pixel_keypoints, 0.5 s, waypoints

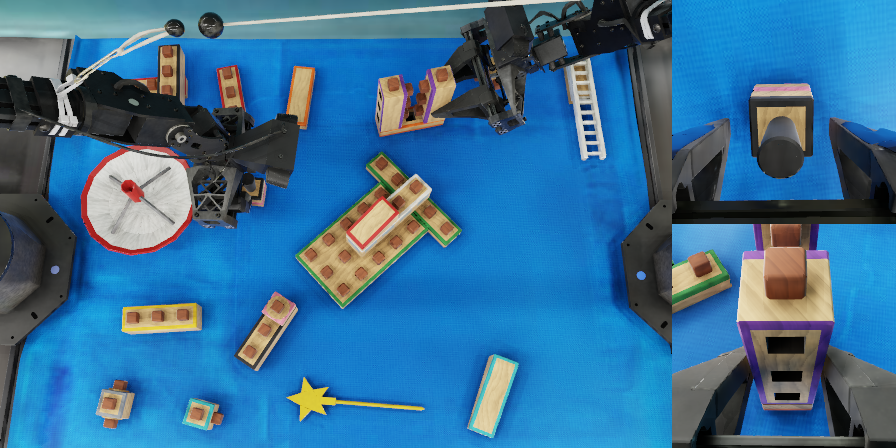R 142 -173 826, -83 32 45, -19 -93 31, 31. L -119 -49 822, 28 31 91, -11 95 -29, 54. Camera 791, -2 -30 -95

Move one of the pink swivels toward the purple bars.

R685258500603324506600306494 L375398508411486507420416506
